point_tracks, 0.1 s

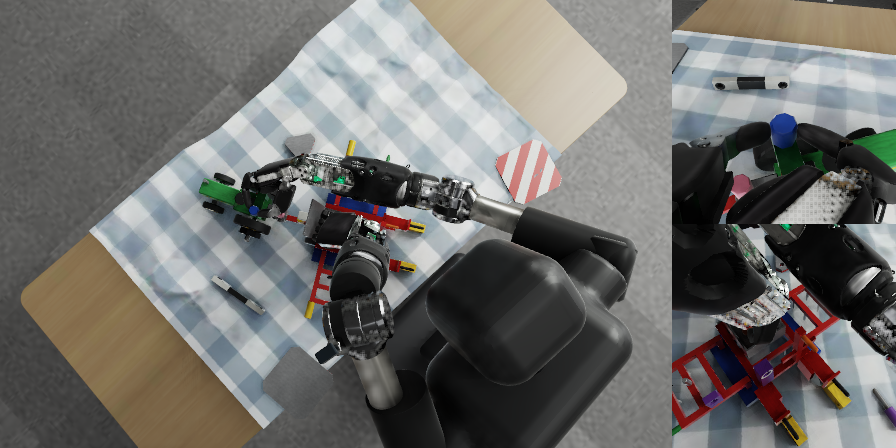R -166 -28 978, -50 75 43, -81 -58 6, 18, tips 17 29 144, 0 73 138, -2 40 81, -17 39 79, -33 39 78. L 7 17 1019, 2 7 100, -85 -52 5, 15, tips 5 31 145, 19 73 135, 14 40 79, 28 40 75, 44 41 72. Camera 1104, 0 -10 -99
0: (281.0, 162.8, 0.926)
1: (261.8, 215.6, 0.977)
2: (246.9, 204.8, 0.979)
3: (0.017, 0.029, 0.144)
4: (0.000, 0.073, 0.138)
5: (-0.002, 0.040, 0.081)
6: (-0.017, 0.039, 0.079)
7: (-0.033, 0.039, 0.078)
10: (338.5, 228.4, 0.900)
11: (332.2, 227.6, 1.020)
12: (346.4, 236.3, 1.018)
13: (0.005, 0.031, 0.145)
14: (0.019, 0.073, 0.135)
15: (0.014, 0.040, 0.079)
16: (0.028, 0.040, 0.075)
17: (0.044, 0.041, 0.072)

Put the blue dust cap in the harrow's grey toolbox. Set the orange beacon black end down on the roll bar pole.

0: (281.0, 162.7, 0.926)
1: (260.8, 214.8, 0.977)
2: (247.9, 205.5, 0.979)
4: (0.000, 0.074, 0.138)
10: (338.4, 228.8, 0.900)
11: (334.3, 228.9, 1.021)
12: (344.3, 235.8, 1.019)
13: (0.005, 0.030, 0.145)
